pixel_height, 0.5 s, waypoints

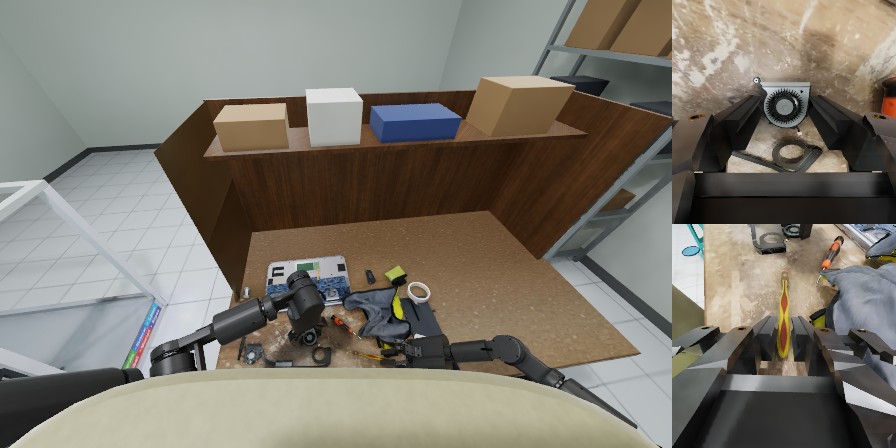R 161 812 245, -70 70 15, 20 -1 98, 16. L -90 822 317, 0 100 0, 89 0 45, 52. Base. Camera 833, 0 68 73, 100 0 0

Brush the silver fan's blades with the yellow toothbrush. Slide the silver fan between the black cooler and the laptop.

R386358021500500500488 L310336011500500500489
